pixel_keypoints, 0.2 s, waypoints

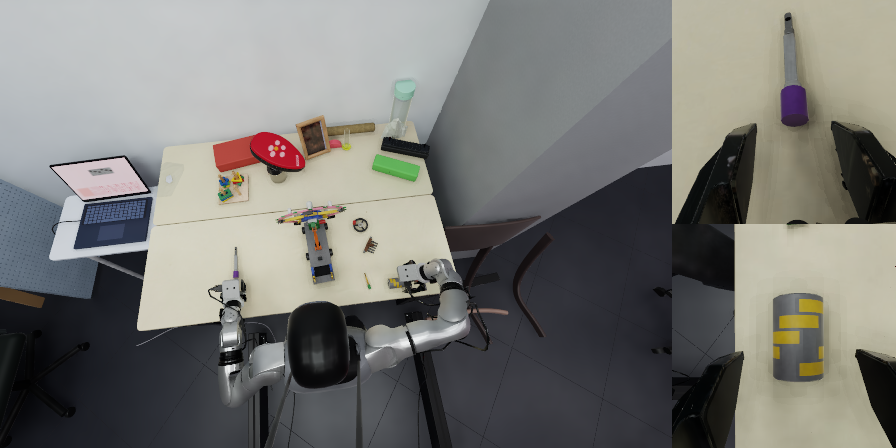R 230 195 933, -49 40 77, -13 -91 39, 66. L -357 206 956, -25 -53 81, 96 -5 27, 43. Camera 994, -2 -38 -93

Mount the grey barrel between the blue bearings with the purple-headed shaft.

R589572516567607513561566516 L399623515411583515389585512
